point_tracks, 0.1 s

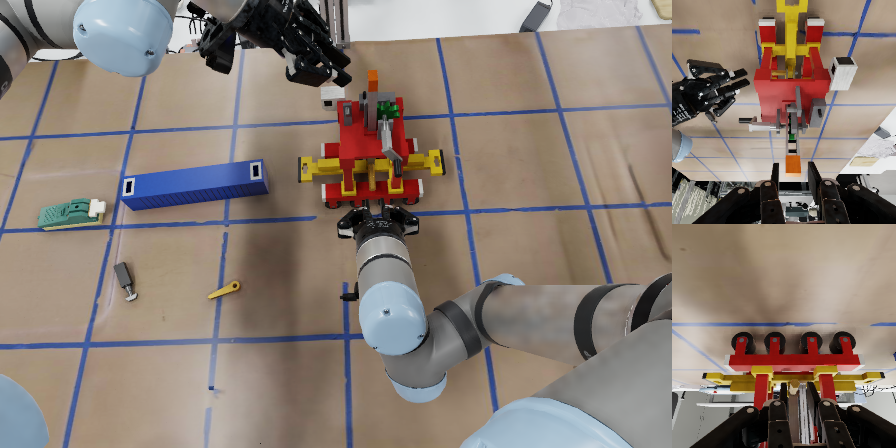R 70 -32 774, 1 -49 87, -100 5 4, 23. L 7 -220 615, 71 29 64, -2 -90 43, 33. Camera 797, -6 -41 -91
0: (380.1, 241.2, 0.669)
1: (387.0, 205.7, 0.773)
2: (362.8, 206.9, 0.775)
10: (272.9, 19.6, 0.539)
11: (340.5, 56.2, 0.626)
12: (341.3, 83.7, 0.604)

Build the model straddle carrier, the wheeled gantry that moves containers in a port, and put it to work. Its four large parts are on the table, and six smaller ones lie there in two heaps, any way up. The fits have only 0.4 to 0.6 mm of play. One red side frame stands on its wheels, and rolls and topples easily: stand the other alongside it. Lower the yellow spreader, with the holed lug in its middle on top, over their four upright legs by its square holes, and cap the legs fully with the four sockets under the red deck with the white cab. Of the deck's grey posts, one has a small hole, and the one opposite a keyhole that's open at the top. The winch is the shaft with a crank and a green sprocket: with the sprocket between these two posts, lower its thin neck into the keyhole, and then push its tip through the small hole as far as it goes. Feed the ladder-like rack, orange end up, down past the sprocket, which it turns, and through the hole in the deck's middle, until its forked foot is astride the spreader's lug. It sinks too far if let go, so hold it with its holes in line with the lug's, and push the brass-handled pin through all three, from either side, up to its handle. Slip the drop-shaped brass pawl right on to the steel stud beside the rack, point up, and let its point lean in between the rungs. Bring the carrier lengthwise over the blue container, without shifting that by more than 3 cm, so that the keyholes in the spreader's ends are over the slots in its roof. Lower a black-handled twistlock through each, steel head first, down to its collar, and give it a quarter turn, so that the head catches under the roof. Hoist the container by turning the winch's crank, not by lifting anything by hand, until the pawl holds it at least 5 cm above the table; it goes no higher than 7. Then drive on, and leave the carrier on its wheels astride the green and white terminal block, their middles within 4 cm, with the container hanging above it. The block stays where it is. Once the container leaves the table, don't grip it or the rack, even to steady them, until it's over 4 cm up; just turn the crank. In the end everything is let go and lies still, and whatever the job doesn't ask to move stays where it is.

0: (390.2, 252.3, 0.632)
1: (395.9, 216.9, 0.739)
2: (370.7, 218.1, 0.741)
10: (252.1, 53.5, 0.549)
11: (320.4, 82.0, 0.639)
12: (322.6, 110.0, 0.616)
